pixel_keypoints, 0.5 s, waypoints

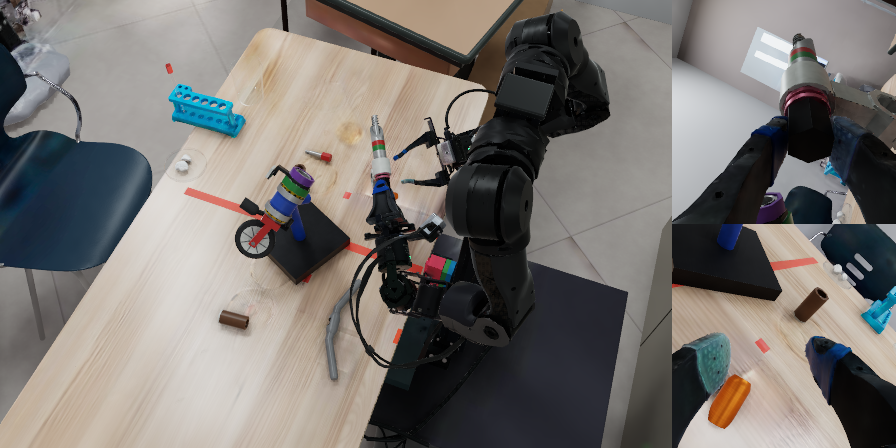R 130 -109 1439, -95 30 4, -30 -95 1, 42. L 82 -68 1291, -13 -95 27, 29 22 93, 21. Camera 1240, 0 -56 -83

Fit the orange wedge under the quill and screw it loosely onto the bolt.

R622416513568460522564420544 L554540500547446493544442507
